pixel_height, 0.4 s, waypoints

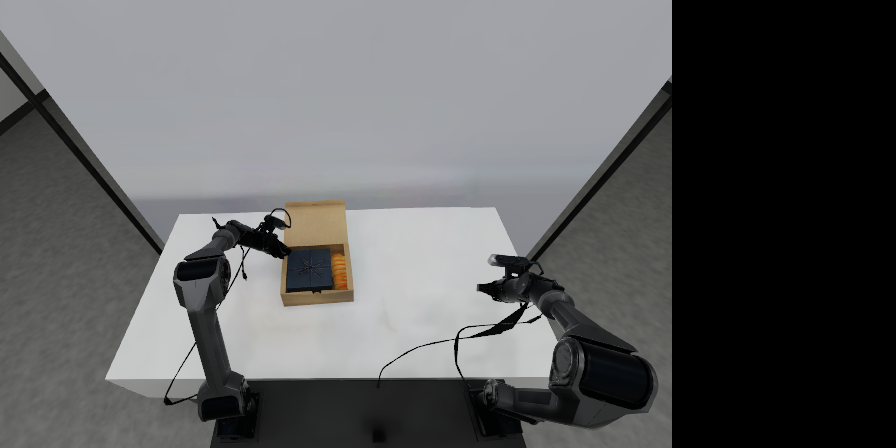R 437 794 404, 8 90 42, -98 1 17, 7. L -194 843 597, 53 80 28, -65 17 74, 14. Camera 966, -2 76 64, 100 3 0

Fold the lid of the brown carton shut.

R496292173500500500499 L278237131498486477494
